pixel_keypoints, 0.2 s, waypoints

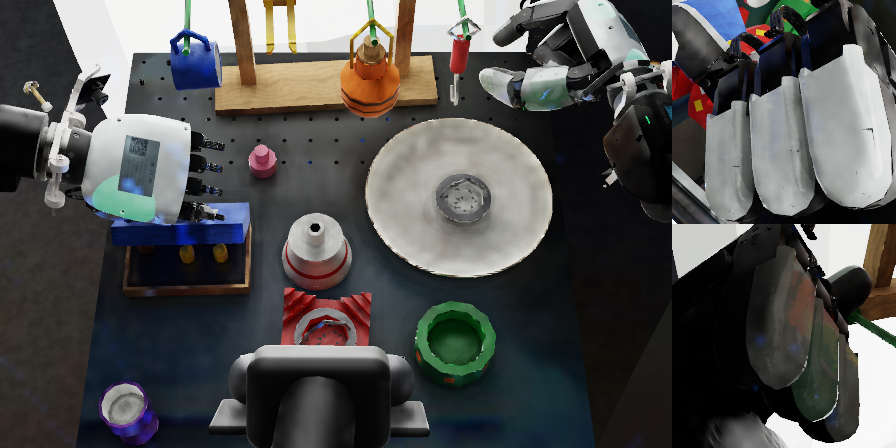R 164 -168 905, -93 -13 35, -29 84 -45, 36, tips 21 99 77, 25 41 84, 22 75 6, 41 72 -3, 58 70 -12. L -156 -14 899, 18 57 80, 97 1 -23, 13, tips 28 -90 75, 30 -55 81, 13 -78 8, 31 -76 -3, 47 -74 -13. Camera 859, -1 -48 -87

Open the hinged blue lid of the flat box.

R786263500670216501657287498t500499500i500501500 L302359498357474501335473498t500500500i500500500m500500500
